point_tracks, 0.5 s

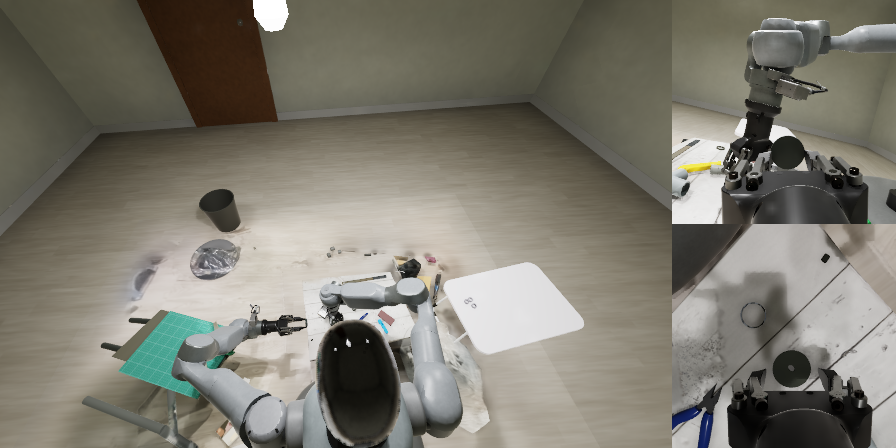R -12 497 1325, 3 65 76, -84 -39 38, 64. L -145 456 1181, 100 -9 3, 7 55 -83, 39. Camera 1340, -3 -65 -76
0: (332.7, 311.2, 1.234)
1: (340.6, 324.8, 1.310)
2: (327.0, 316.1, 1.341)
10: (278.1, 325.9, 1.178)
11: (304.1, 329.1, 1.157)
12: (304.5, 317.8, 1.206)

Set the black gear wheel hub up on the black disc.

0: (334.4, 307.8, 1.199)
1: (339.8, 321.5, 1.279)
2: (326.7, 313.1, 1.302)
10: (278.0, 325.7, 1.178)
11: (304.1, 327.8, 1.162)
12: (304.4, 318.8, 1.202)
